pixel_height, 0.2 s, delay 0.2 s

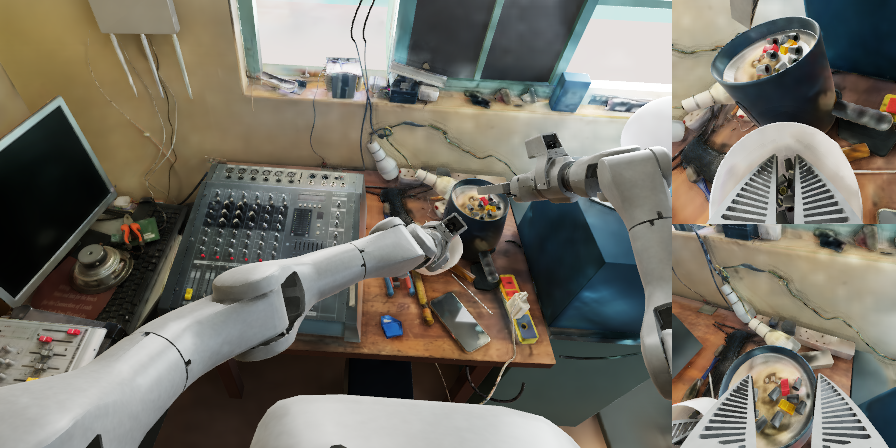R 410 685 736, -20 73 65, 96 0 29, 75. L 287 813 658, 41 69 60, 58 31 -75, 19. Camera 888, 2 75 66, 100 -3 0

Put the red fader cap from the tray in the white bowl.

R496188203500500500501 L440244108499500500501
